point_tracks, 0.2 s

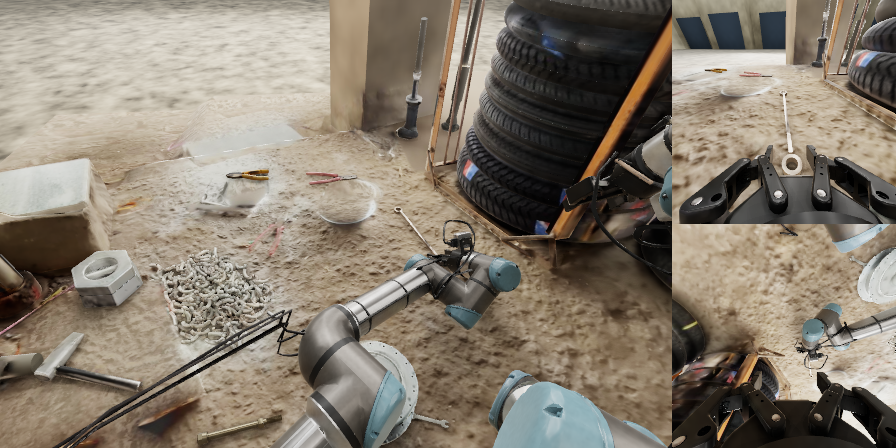R 495 -36 717, -5 36 93, -100 5 -7, 88. L 324 99 1155, -24 -7 97, 96 -19 22, 57. Camera 855, 0 -76 -65
0: (637.1, 176.6, 0.605)
1: (613.1, 204.5, 0.721)
2: (561.3, 207.4, 0.713)
10: (459.9, 261.7, 1.039)
11: (449.0, 252.7, 1.164)
12: (427.4, 257.7, 1.147)

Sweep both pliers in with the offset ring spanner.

10: (457.9, 263.6, 1.052)
11: (445.9, 254.9, 1.175)
12: (427.7, 259.1, 1.161)
